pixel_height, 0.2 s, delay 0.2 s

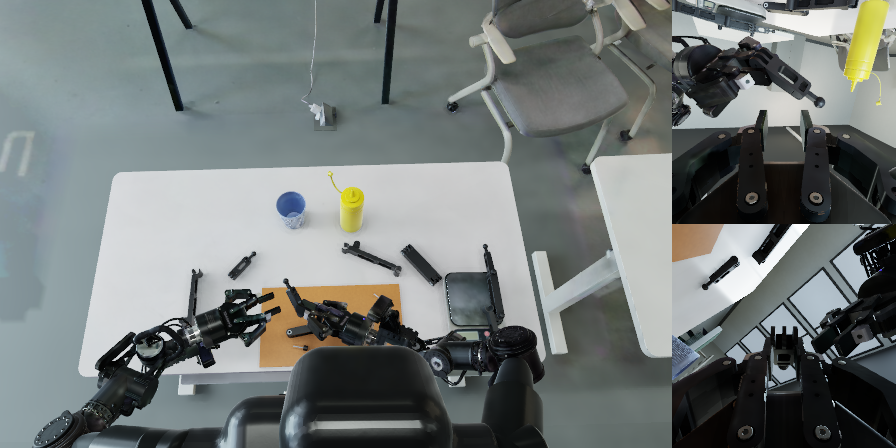R -84 1102 277, -89 13 43, -40 -66 -64, 21. L -151 1059 274, 89 16 42, -44 15 88, 34. Camera 1272, -1 91 41, 100 1 0

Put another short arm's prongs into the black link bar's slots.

R297307172515494493488 L270300225577541552501
